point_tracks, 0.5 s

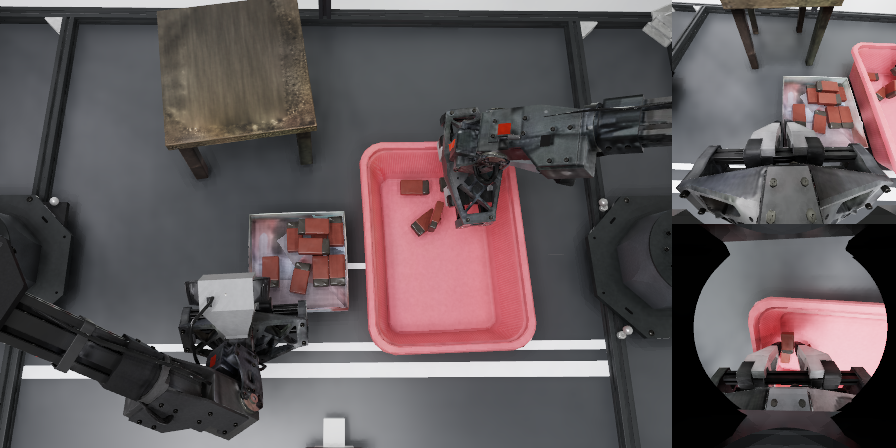R 171 -60 803, -1 16 99, 11 98 -16, 23. L -115 81 749, -4 -52 85, 100 -5 2, 2. Camera 795, 1 -29 -96
0: (476.2, 159.3, 0.684)
1: (452.5, 168.2, 0.806)
2: (456.8, 197.1, 0.799)
10: (241.6, 347.8, 0.647)
11: (258.7, 283.6, 0.749)
12: (242.6, 284.5, 0.749)

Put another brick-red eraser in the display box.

0: (472.5, 137.9, 0.624)
1: (444.7, 154.6, 0.745)
2: (450.6, 177.4, 0.740)
10: (241.7, 347.7, 0.647)
11: (258.2, 283.6, 0.749)
12: (243.3, 284.4, 0.749)
